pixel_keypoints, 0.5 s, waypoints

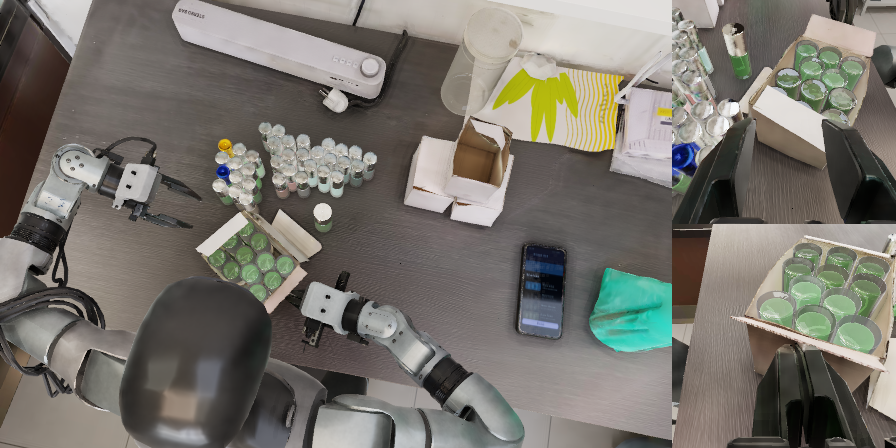R -71 114 872, -86 -20 46, 33 -92 22, 0. L -222 -19 844, 84 36 40, -29 93 -22, 38. Camera 975, 0 -23 -97

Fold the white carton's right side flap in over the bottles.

R511624491442601492448583492 L277436500349510499363454501
